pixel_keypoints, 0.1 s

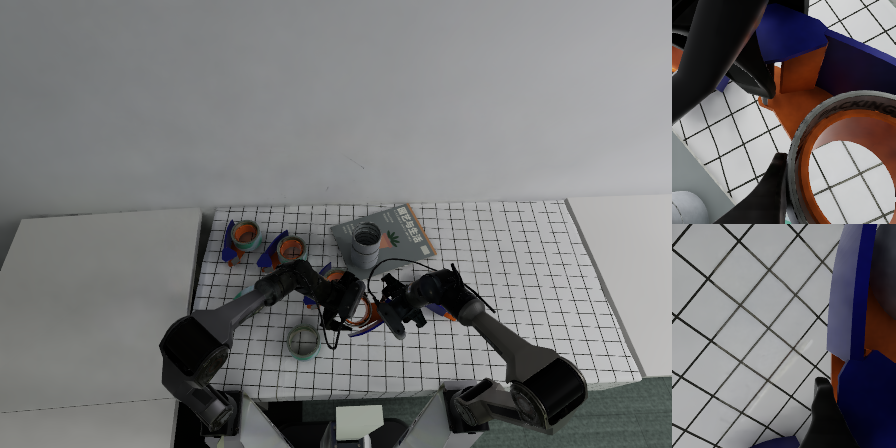R 138 210 947, -33 37 87, -60 -79 11, 42. L 49 216 939, 63 47 61, -44 87 -22, 82. Camera 1066, 0 -52 -85

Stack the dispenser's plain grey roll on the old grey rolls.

R578609500557628502552618497 L488602481515645487525611478
